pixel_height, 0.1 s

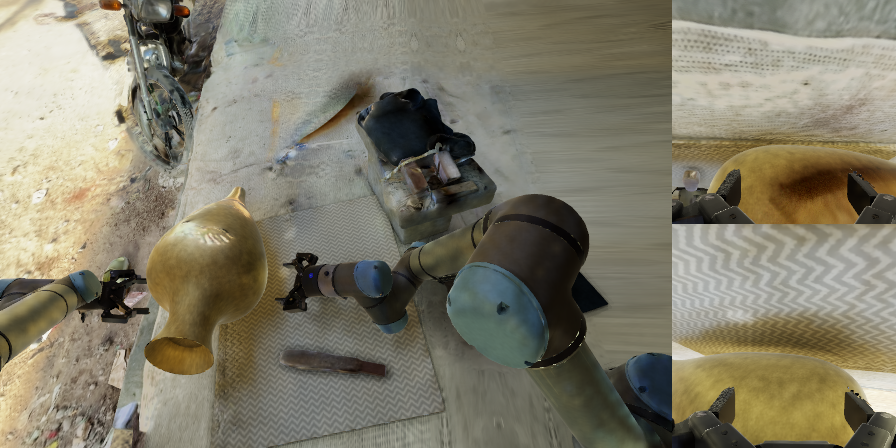R -260 816 427, -82 50 27, -21 17 -96, 88. L -634 828 421, 83 53 18, -22 1 98, 87. Camera 925, -11 80 59, 99 14 0

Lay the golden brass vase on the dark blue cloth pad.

R281283109500500500499 L151297079509501495500
